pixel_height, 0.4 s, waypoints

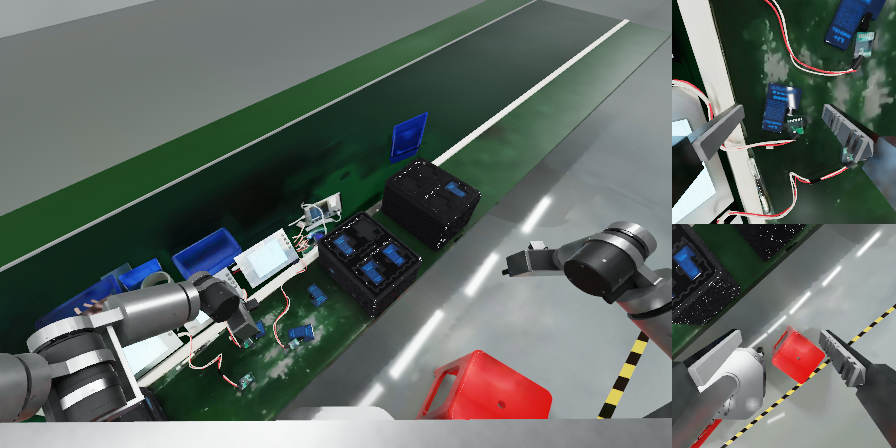R 436 666 386, 0 93 36, 100 -1 2, 67. L -255 905 363, 16 98 11, 57 0 -82, 67. Base. Camera 985, -1 78 63, 100 1 0

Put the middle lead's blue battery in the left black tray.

R522295272475500500499 L256329017500522499499 B500500500
